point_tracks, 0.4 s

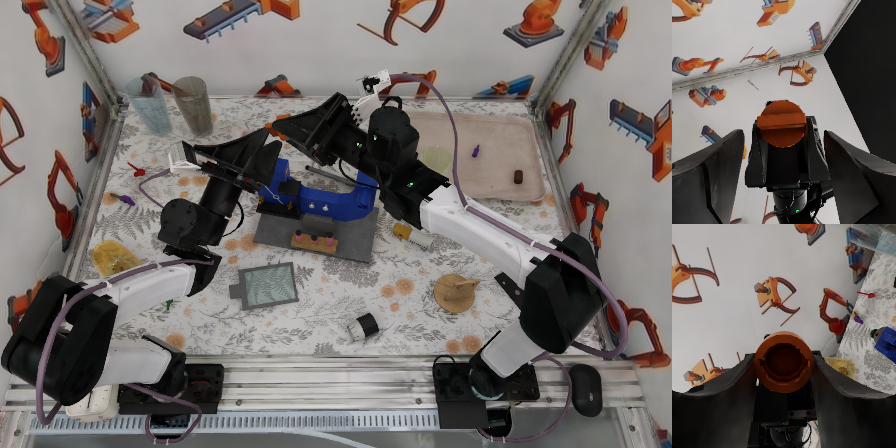R -81 -158 771, -78 -55 29, 22 19 96, 42. L -117 -139 774, 38 -92 6, -20 -15 -97, 64. Camera 954, 2 -49 -87
0: (344.2, 166.1, 0.736)
1: (281.2, 121.8, 0.741)
2: (293.2, 136.1, 0.800)
10: (237.7, 206.7, 0.767)
11: (256.8, 132.3, 0.734)
12: (274.3, 148.5, 0.815)

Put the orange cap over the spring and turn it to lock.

0: (344.2, 166.3, 0.737)
1: (285.7, 127.2, 0.763)
2: (289.6, 131.9, 0.782)
10: (240.0, 198.0, 0.769)
11: (260.0, 123.6, 0.736)
12: (278.0, 141.3, 0.816)
